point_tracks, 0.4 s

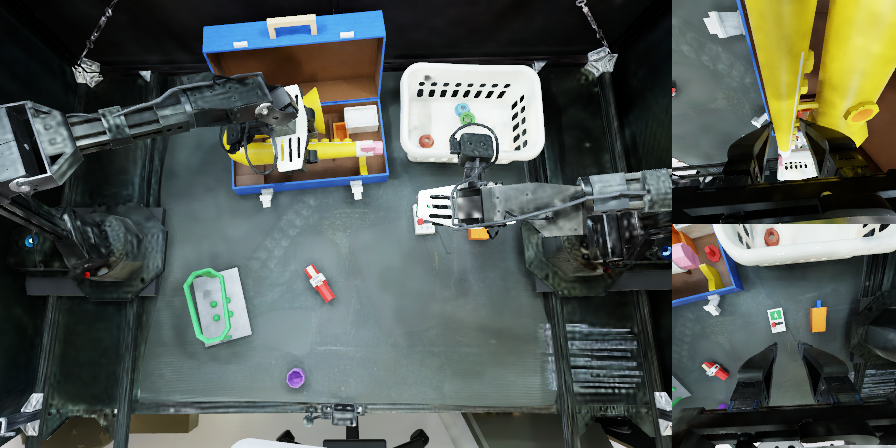R 204 -20 734, 4 0 100, 100 8 -4, 30. L -42 -145 789, 28 15 95, -7 -98 18, 39. Camera 860, -2 -22 -98
0: (469.7, 211.2, 0.614)
1: (436.4, 212.0, 0.735)
2: (464.3, 214.0, 0.733)
10: (290.2, 124.4, 0.675)
11: (313.4, 133.8, 0.794)
12: (315.1, 163.0, 0.784)

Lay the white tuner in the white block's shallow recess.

0: (453.2, 219.8, 0.667)
1: (423.0, 218.8, 0.787)
2: (449.3, 217.4, 0.786)
10: (290.3, 124.9, 0.675)
11: (313.8, 137.0, 0.793)
12: (315.0, 160.7, 0.785)
